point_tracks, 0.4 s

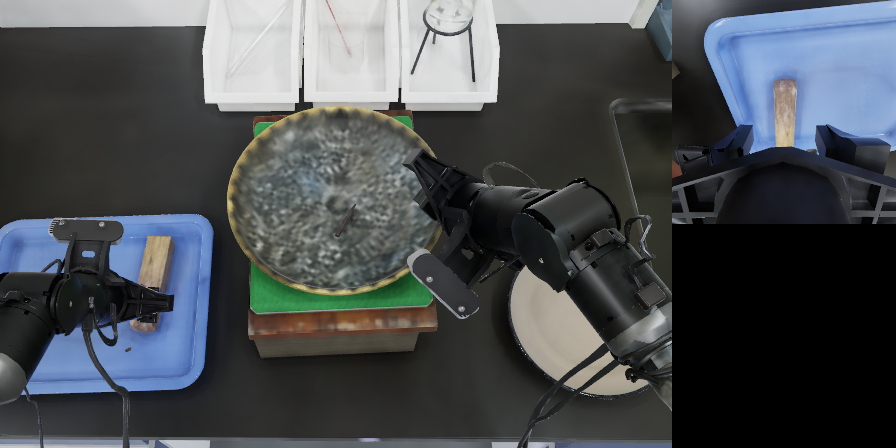R 110 -19 691, -30 -11 95, 71 64 29, 20. L -269 94 805, 3 10 99, -100 -4 4, 65. Camera 869, -2 -48 -88
0: (496.8, 217.2, 0.577)
1: (425.3, 194.5, 0.685)
2: (449.8, 218.1, 0.697)
10: (82.4, 300.7, 0.686)
11: (90.3, 296.8, 0.807)
12: (156.4, 300.1, 0.803)

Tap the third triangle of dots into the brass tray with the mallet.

0: (508.9, 219.8, 0.577)
1: (436.2, 192.5, 0.684)
2: (459.6, 216.6, 0.697)
10: (78.9, 306.5, 0.676)
11: (86.6, 302.8, 0.797)
12: (154.6, 306.4, 0.794)
